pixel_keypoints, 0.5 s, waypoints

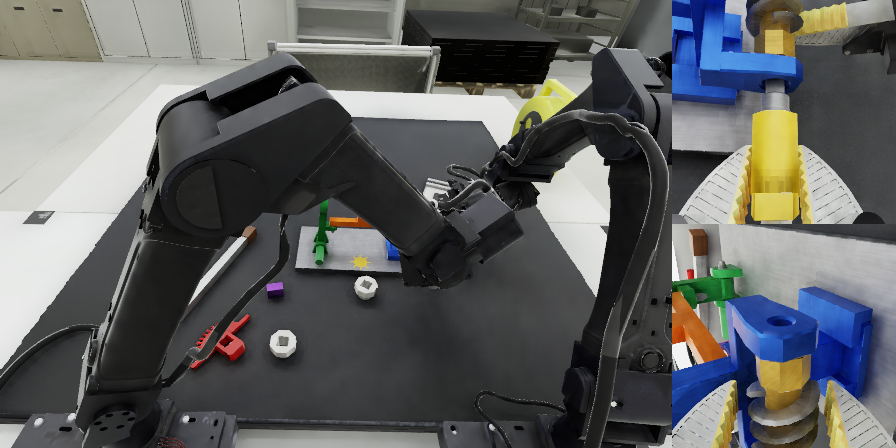R 167 6 687, -89 34 31, 46 68 57, 35. L 163 61 624, 15 7 99, 98 -15 -14, 18. Camera 522, 4 -76 -65

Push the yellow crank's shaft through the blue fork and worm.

R650470499583491503591516498 L597544518596542517584545513
